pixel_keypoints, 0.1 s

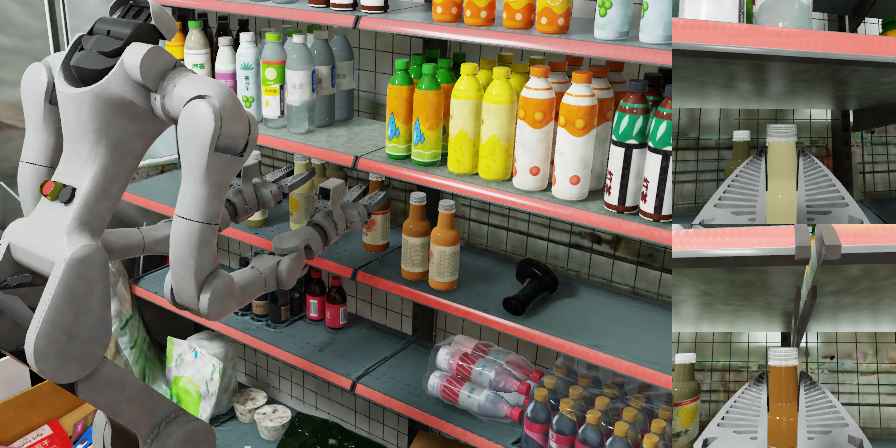R 102 -87 1978, 59 -45 67, 80 22 -56, 41. L -80 -134 2096, 70 -41 58, 70 26 -66, 41. Camera 822, 0 -93 -37

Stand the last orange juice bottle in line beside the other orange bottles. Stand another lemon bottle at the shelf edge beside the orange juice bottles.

R519490479540453479559459480 L433448500475424501461416499
